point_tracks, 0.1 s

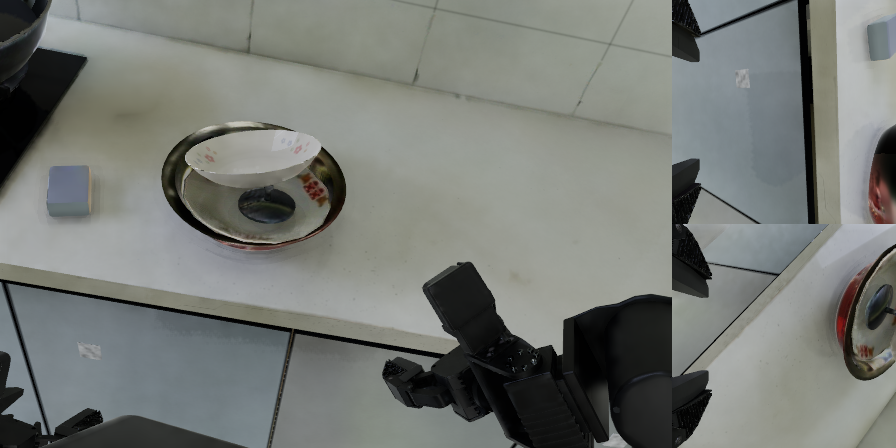R 103 143 792, -31 -5 95, 82 -51 24, 66. L -338 213 807, 12 -13 98, 96 25 -8, 82. Camera 708, 17 -69 -70
0: (472.4, 369.5, 0.678)
1: (392.9, 363.9, 0.782)
2: (449.7, 324.0, 0.803)
10: (-1.6, 443.3, 0.689)
11: (98.6, 409.6, 0.803)
12: (20.5, 386.7, 0.811)

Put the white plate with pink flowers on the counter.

0: (455.8, 335.4, 0.680)
1: (382.6, 340.7, 0.783)
2: (428.9, 296.2, 0.803)
